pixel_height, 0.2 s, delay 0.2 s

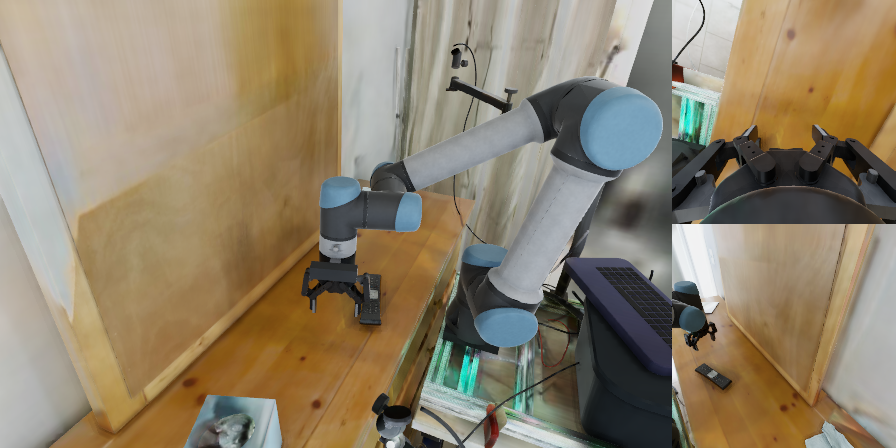R -1 617 718, -3 100 -4, -99 -3 11, 85. Camera 704, 0 49 87, 100 0 0

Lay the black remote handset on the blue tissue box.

R365286081504500497501
